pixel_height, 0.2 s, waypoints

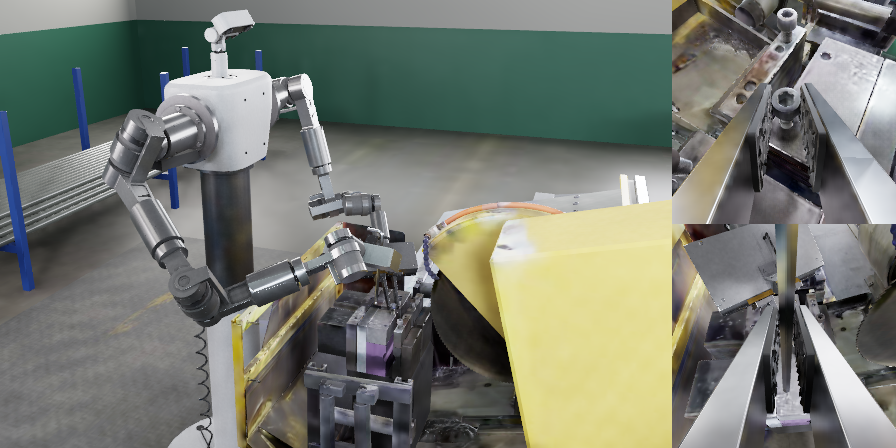R 104 695 1613, 32 52 79, 92 5 -40, 8. L 152 841 1684, 12 64 -76, -99 -1 -16, 14. Camera 868, 0 34 94, 100 0 0

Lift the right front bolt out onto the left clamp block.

R370268173492521504492 L393298044500500501486
